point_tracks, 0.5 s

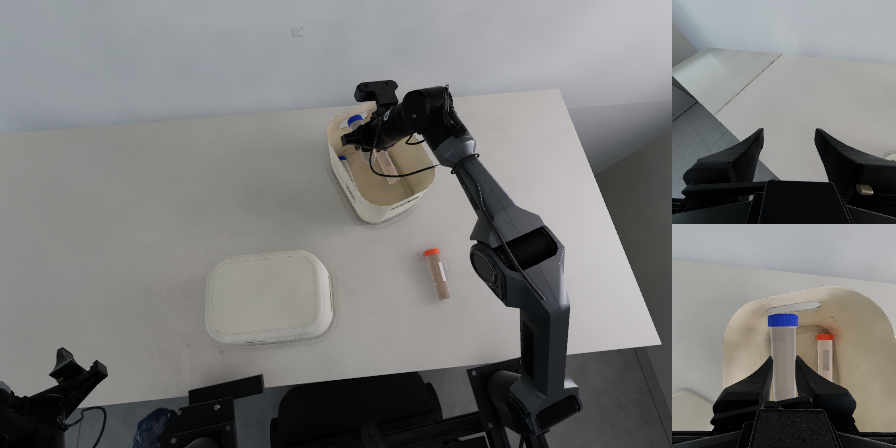R 64 -182 691, -35 0 94, 91 -24 34, 29. L -422 214 436, -63 -35 69, 74 -53 40, 70. Camera 733, 0 -32 -95
0: (392.8, 126.4, 0.579)
1: (355.0, 144.1, 0.683)
2: (374.2, 140.8, 0.700)
10: (31.5, 449.3, 0.353)
11: (70.8, 353.9, 0.454)
12: (-1.8, 400.6, 0.418)

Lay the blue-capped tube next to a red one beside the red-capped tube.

0: (393.1, 125.7, 0.574)
1: (356.0, 142.7, 0.679)
2: (373.2, 139.8, 0.694)
10: (31.6, 449.3, 0.353)
11: (70.9, 354.0, 0.454)
12: (-1.6, 400.6, 0.418)
